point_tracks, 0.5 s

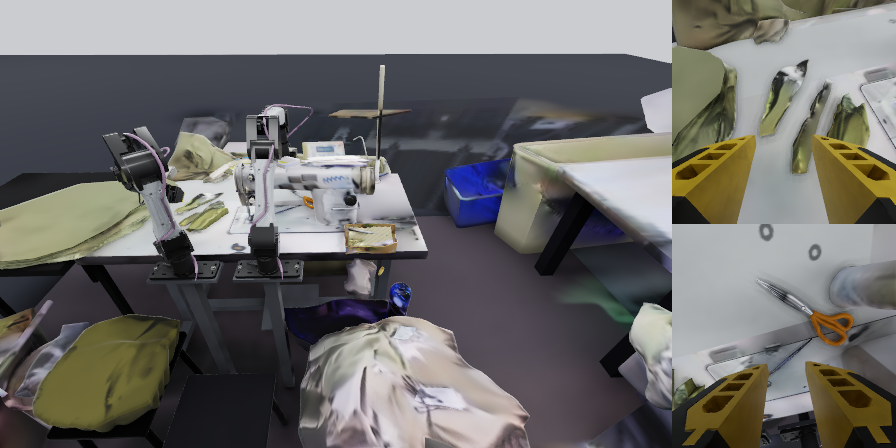R -201 -199 1229, 7 81 59, 98 5 -17, 36. L -604 -102 1133, 17 15 97, 97 14 -19, 55. Camera 712, 0 -79 -61
0: (280.9, 146.1, 1.158)
1: (279.4, 174.5, 1.233)
2: (292.8, 174.7, 1.224)
10: (148.5, 187.9, 1.016)
11: (182.2, 197.7, 1.126)
12: (164.6, 195.3, 1.140)

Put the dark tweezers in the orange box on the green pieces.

0: (281.6, 148.2, 1.165)
1: (280.3, 176.5, 1.240)
2: (293.7, 176.5, 1.230)
10: (148.5, 187.9, 1.016)
11: (182.4, 197.7, 1.126)
12: (164.5, 195.3, 1.140)
